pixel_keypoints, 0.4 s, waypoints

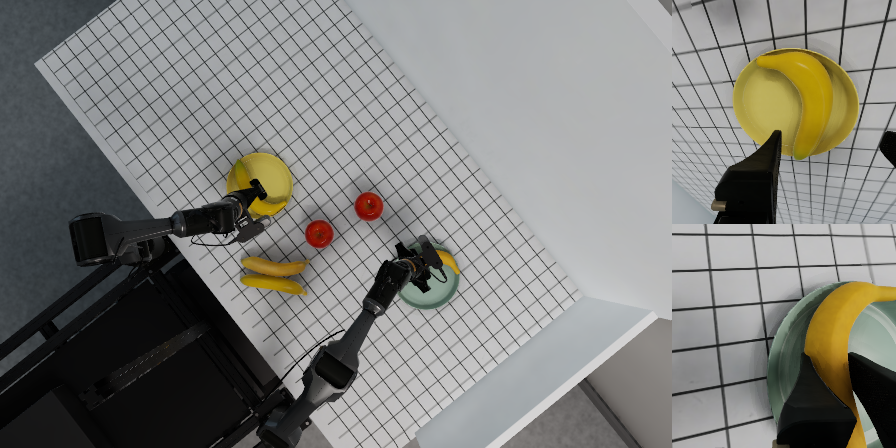R 233 104 1340, 45 -12 89, 50 86 -14, 37. L -244 -66 1286, 4 -21 98, -85 51 14, 99. Camera 1368, 0 -4 -100

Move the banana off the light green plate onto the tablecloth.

R572571481581548482590568483 L397474500389481501428444500
